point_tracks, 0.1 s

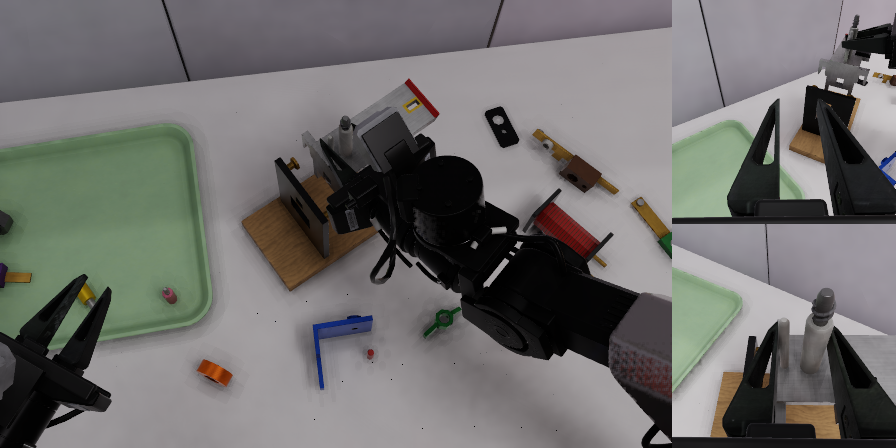R 5 -79 787, -57 -65 51, 81 -56 18, 28. L -209 62 677, 46 -83 32, 89 43 -17, 22. Camera 912, 0 -36 -93
0: (416.4, 222.5, 0.726)
1: (321.8, 157.7, 0.783)
2: (360.7, 131.3, 0.792)
10: (8.3, 424.8, 0.640)
11: (112.0, 308.1, 0.674)
12: (70.9, 286.2, 0.681)

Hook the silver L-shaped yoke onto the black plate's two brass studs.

0: (411.8, 217.9, 0.733)
1: (331.3, 147.5, 0.795)
2: (347.5, 137.1, 0.799)
10: (8.2, 424.8, 0.639)
11: (112.1, 308.1, 0.674)
12: (70.6, 286.0, 0.681)
